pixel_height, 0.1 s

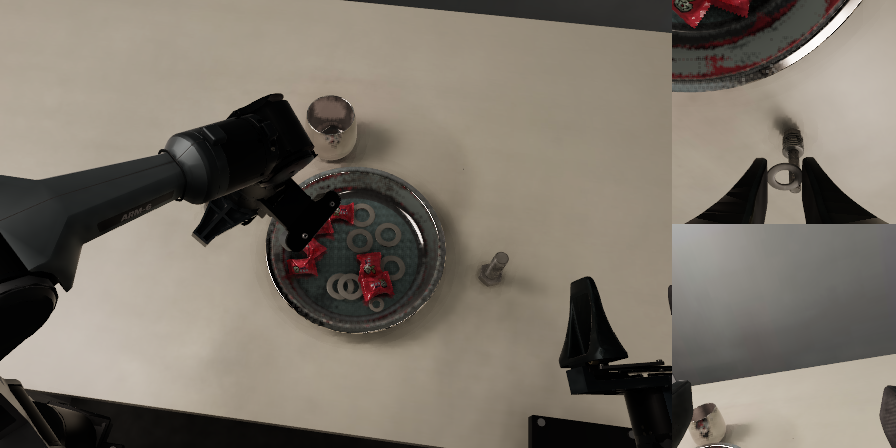R 261 492 160, -7 -4 100, 95 31 8, 100. L -116 646 330, -28 94 21, -60 0 -80, 18. Camera 741, 0 91 42, 100 0 0

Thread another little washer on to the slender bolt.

R637296249 L223195096502502507494
